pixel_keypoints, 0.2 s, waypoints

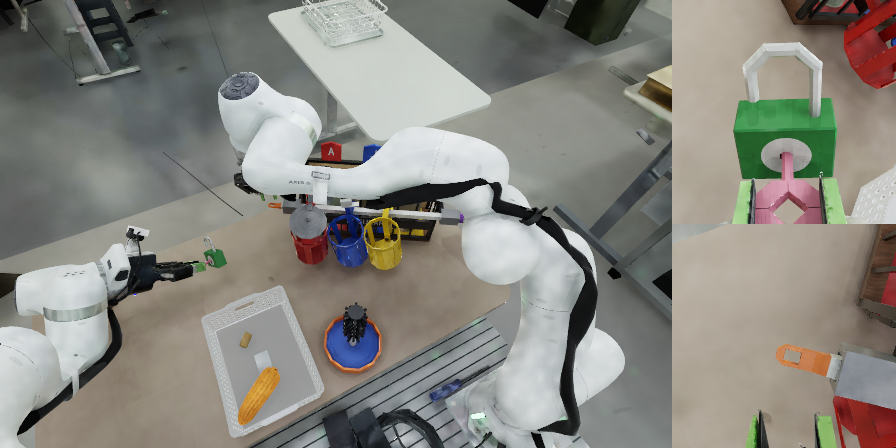R -167 -74 919, -3 45 89, 98 -16 11, 22. L -346 106 928, 70 -9 71, 71 3 -70, 32. Camera 943, 0 -60 -80

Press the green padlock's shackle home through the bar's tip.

R426413500425458500441454500 L321561524372551527369548503
